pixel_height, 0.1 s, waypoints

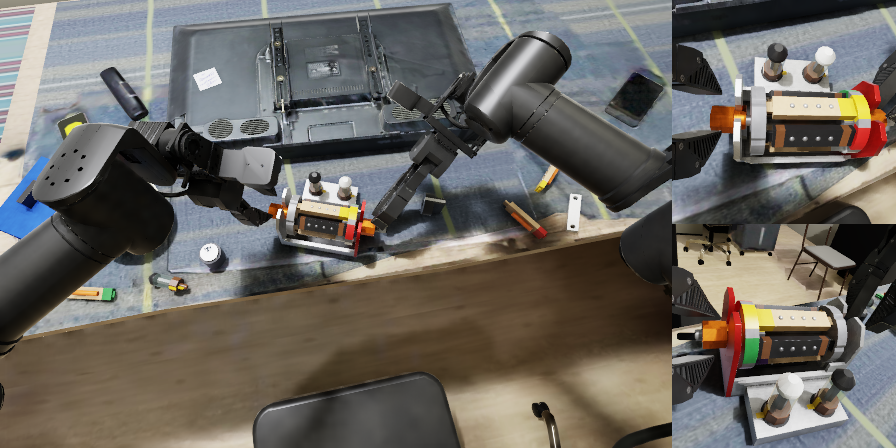R 82 619 273, -56 63 -53, 14 71 69, 38. L -129 602 294, 29 94 20, -17 26 -95, 35. Camera 691, 0 92 39, 100 0 0

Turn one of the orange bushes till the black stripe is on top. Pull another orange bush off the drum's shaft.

R377222067501500501501 L267208085511501498501
